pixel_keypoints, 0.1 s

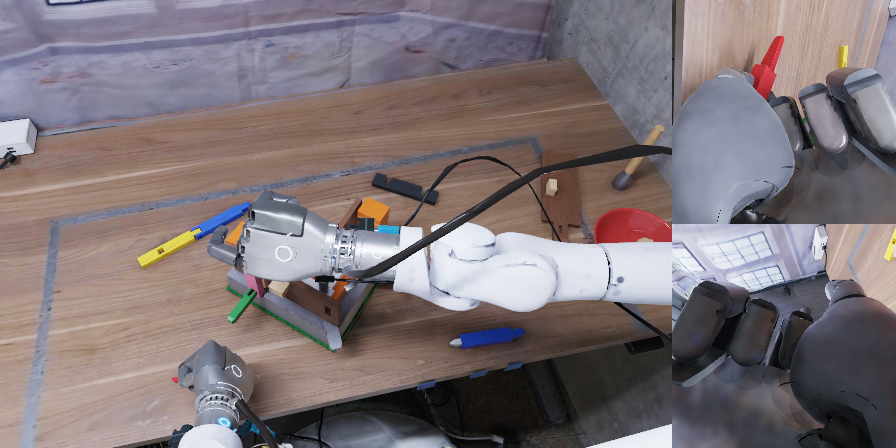R -130 12 704, -56 -29 78, 77 16 61, 25, tips -31 -140 247, -30 -176 249, -8 -135 151, 11 -139 143, 32 -146 135. L -201 257 839, -55 32 77, 19 -85 50, 15, tips -19 155 237, -19 177 238, 0 141 147, 18 144 139, 35 150 128. Camera 883, 0 -56 -83

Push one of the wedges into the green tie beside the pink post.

R445560500388510502416518498t500500500i500500500m500500500 L404728491375729488370748497r500500500
